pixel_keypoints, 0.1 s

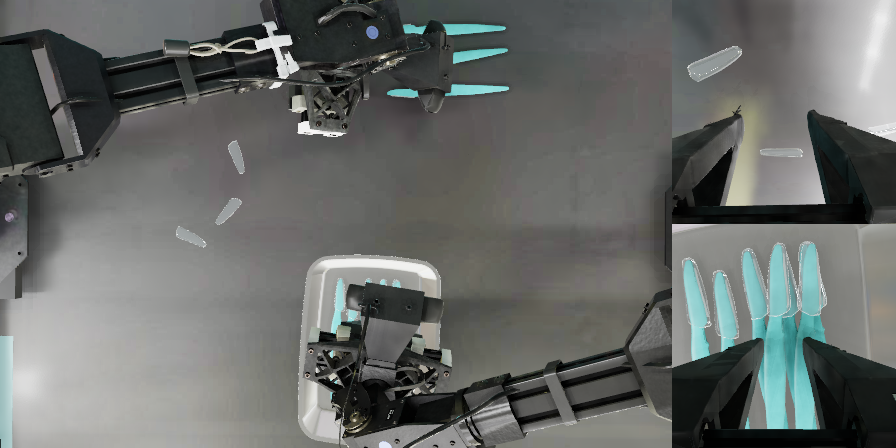R 50 122 839, 9 -35 93, 99 16 -3, 18. L -45 -170 831, -39 0 92, -4 100 -1, 36. Camera 870, -2 -1 -100

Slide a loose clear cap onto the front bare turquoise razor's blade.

R539744500529653500557662500 L503252494457308496470232495
